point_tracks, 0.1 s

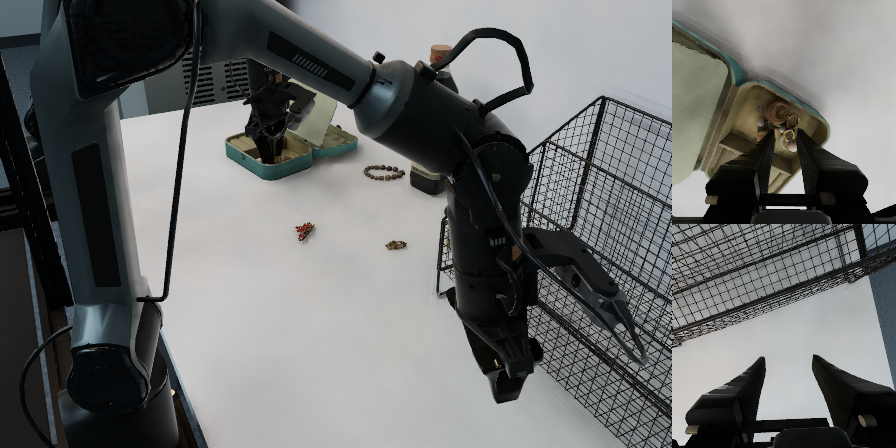R 150 132 575, 18 82 54, 13 53 -84, 59. L -116 -129 1103, 1 84 54, -33 51 -79, 26. Camera 507, 0 -85 -53
0: (489.1, 264.2, 0.510)
1: (481.1, 335.3, 0.608)
2: (510.2, 395.4, 0.542)
10: (267.1, 89.3, 1.038)
11: (266.6, 158.1, 1.085)
12: (277.1, 147.6, 1.121)

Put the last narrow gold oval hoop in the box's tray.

0: (489.0, 264.2, 0.510)
1: (481.0, 335.0, 0.609)
2: (510.4, 395.7, 0.542)
10: (266.0, 59.9, 1.011)
11: (269.4, 131.8, 1.059)
12: (279.7, 121.2, 1.094)
